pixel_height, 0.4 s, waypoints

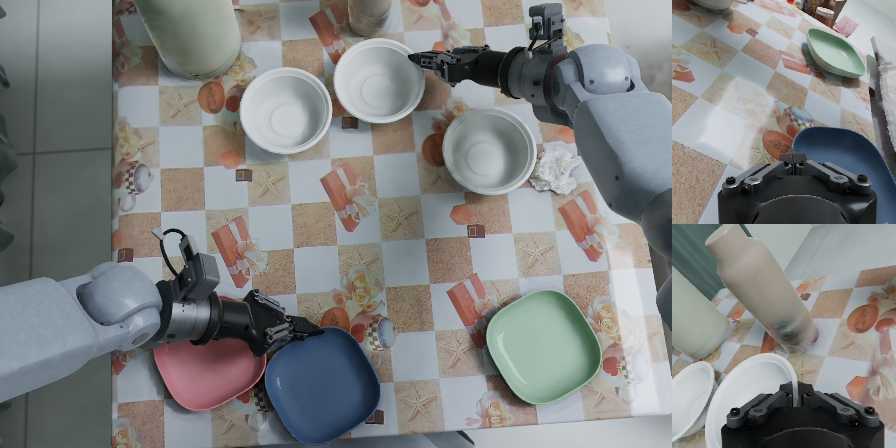R 119 1017 514, -69 59 42, 72 49 49, 7. L -24 1039 105, 79 61 -4, 29 -44 -85, 2. Camera 1062, 0 97 24, 100 0 0

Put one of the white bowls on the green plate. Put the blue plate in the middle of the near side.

R418045085500500499493 L318327065500500500498
